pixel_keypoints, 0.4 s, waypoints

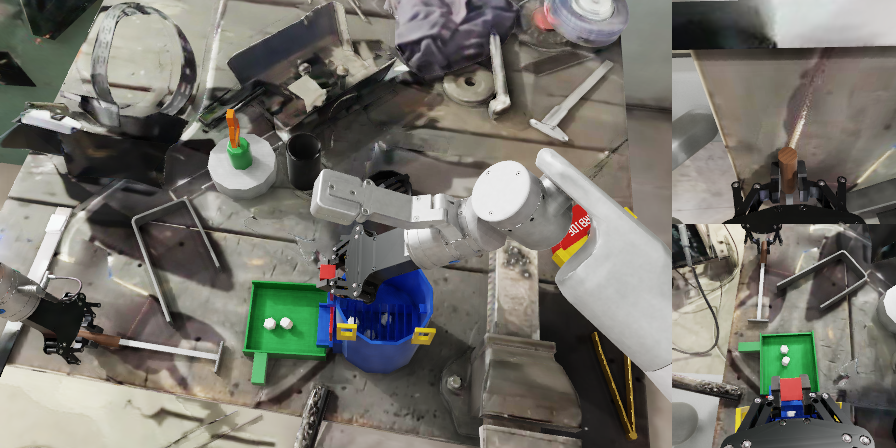R -7 60 721, -71 29 64, 5 -89 46, 18. L -360 164 883, 30 48 82, 15 -88 46, 15. Camera 879, 0 -46 -89

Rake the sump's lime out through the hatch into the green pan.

R573535500493586506495564494 L193608468255646467251667475
